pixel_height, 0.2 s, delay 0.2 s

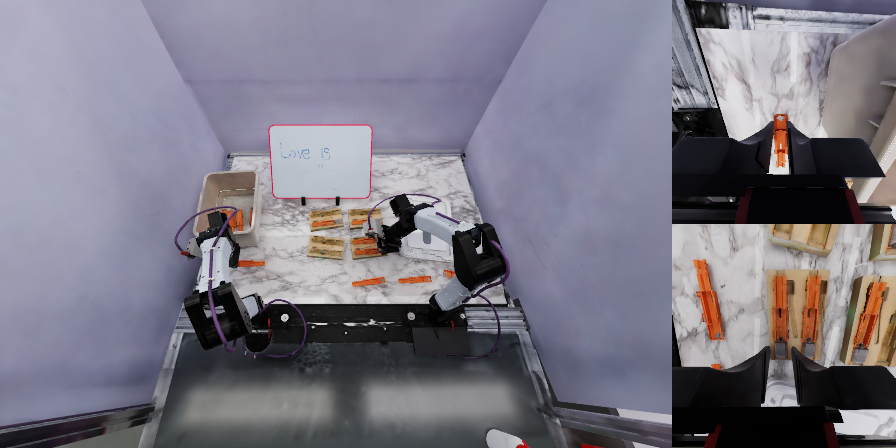R 171 914 417, -57 82 -10, -13 3 99, 35. L -369 880 344, -41 91 5, -1 -7 100, 22. Camera 957, 0 87 49, 100 0 0

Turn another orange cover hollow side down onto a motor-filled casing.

R383245063500500500501 L253260094518582496478
